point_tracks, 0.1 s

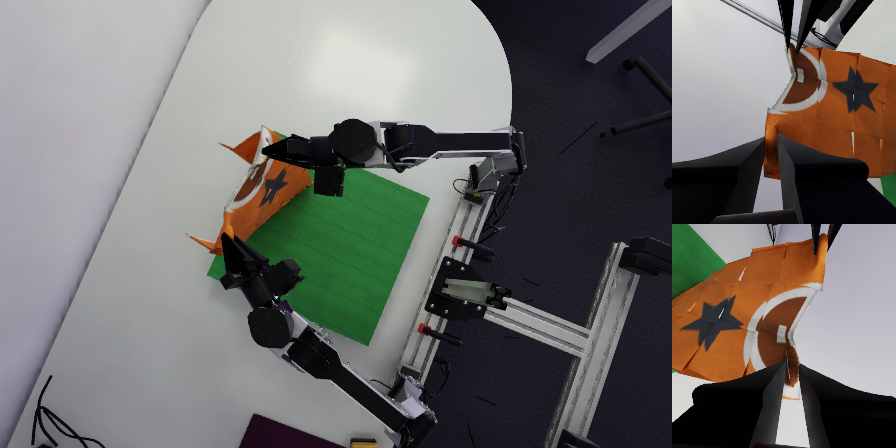R -120 -129 780, -96 -2 29, -29 2 -96, 13. L -190 27 763, -55 -81 19, 30 2 95, 12. Camera 1222, 1 -10 -100
0: (333.1, 151.3, 0.745)
1: (273.8, 154.2, 0.796)
2: (265.9, 151.7, 0.765)
10: (263.9, 296.3, 0.740)
11: (233.3, 239.1, 0.778)
12: (223.6, 239.4, 0.748)

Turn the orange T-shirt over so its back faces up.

0: (328.0, 145.8, 0.724)
1: (260.5, 146.3, 0.749)
2: (257.0, 145.1, 0.729)
10: (254.6, 296.1, 0.719)
11: (213.6, 238.3, 0.731)
12: (208.7, 239.6, 0.711)
